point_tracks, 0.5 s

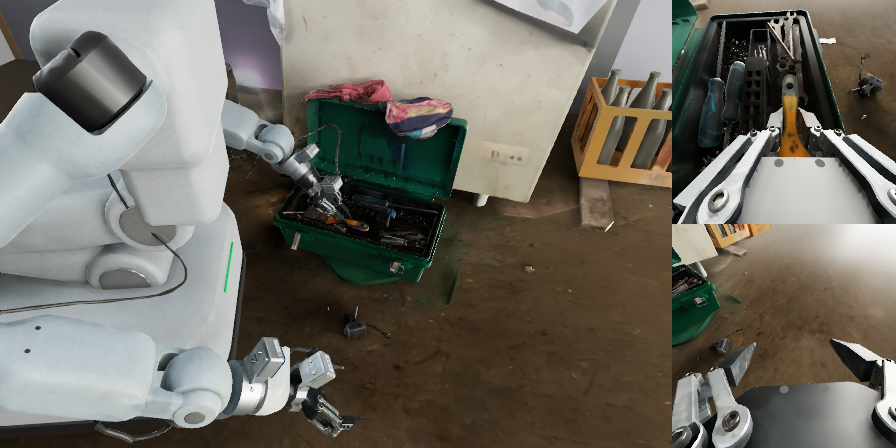R 31 302 762, 76 28 59, 33 61 -72, 101. L 35 -8 1212, 66 70 27, -44 66 -61, 22. Camera 953, 0 -75 -66
0: (298.9, 389.5, 0.691)
1: (341.6, 363.9, 0.806)
2: (366.2, 425.0, 0.719)
10: (319.8, 190.9, 1.179)
11: (345.1, 226.0, 1.199)
12: (351.3, 216.4, 1.225)

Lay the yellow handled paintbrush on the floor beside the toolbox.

10: (318.6, 183.4, 1.160)
11: (346.4, 216.6, 1.185)
12: (349.4, 211.9, 1.198)
